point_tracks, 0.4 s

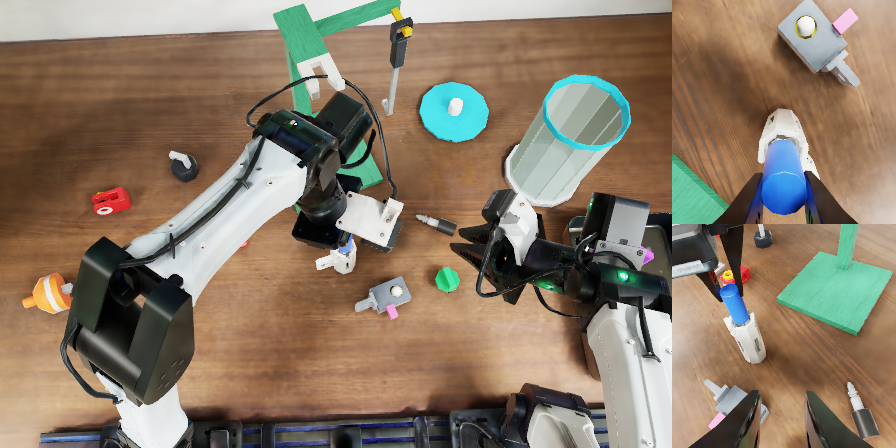R 170 24 746, -75 -24 61, 54 -75 38, 23. L 9 16 801, 26 43 87, -33 88 -34, 21. Camera 890, -1 -36 -93
0: (551.8, 267.4, 0.672)
1: (455.5, 254.0, 0.738)
2: (470.1, 229.7, 0.754)
10: (318.4, 195.5, 0.697)
11: (337.5, 248.0, 0.794)
12: (346.9, 222.5, 0.808)

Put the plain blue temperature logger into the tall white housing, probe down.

0: (551.8, 267.5, 0.672)
1: (455.5, 254.1, 0.738)
2: (470.1, 229.8, 0.754)
10: (318.9, 196.8, 0.701)
11: (339.7, 242.4, 0.801)
12: (344.3, 230.1, 0.808)
